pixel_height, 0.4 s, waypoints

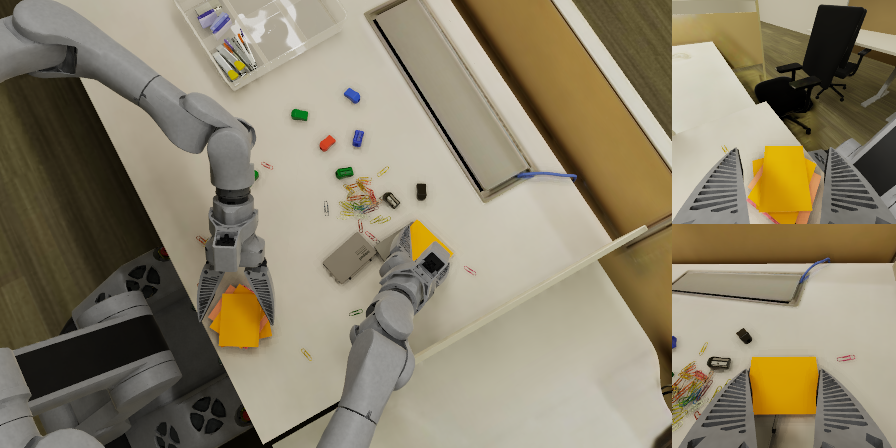R 180 1304 275, 31 78 54, 73 17 -66, 96. L -180 1241 134, -4 64 -77, -100 0 5, 120. Camera 1330, 0 97 24, 100 0 0

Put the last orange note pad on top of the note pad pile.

R426248032500500500492 L237317089500500500501
